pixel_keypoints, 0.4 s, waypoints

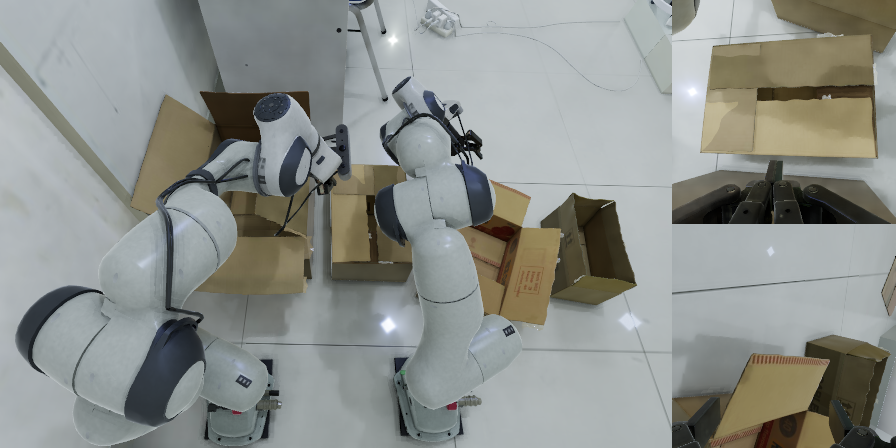R 423 -191 1212, 70 54 46, 68 -34 -64, 88. L -12 -108 988, 29 29 91, 4 95 -32, 1. Camera 1165, 2 -47 -88

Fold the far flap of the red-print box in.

R607383542621425531647399526 L480408500496442501495435499
